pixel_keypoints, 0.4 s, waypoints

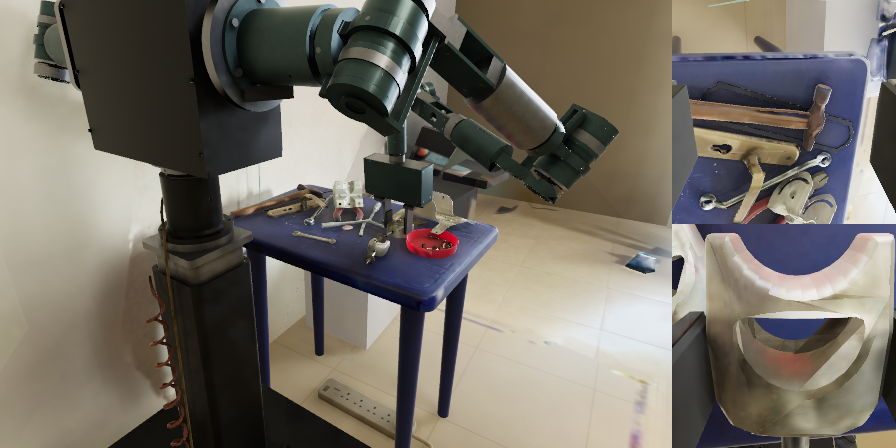R 143 1 993, 8 88 46, 73 26 -63, 47. L -322 -410 1300, 16 78 60, 52 -58 62, 49. Camera 488, 0 -92 -39

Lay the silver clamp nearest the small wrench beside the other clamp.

R560437505557507491565512519 L381236500400292498387303502
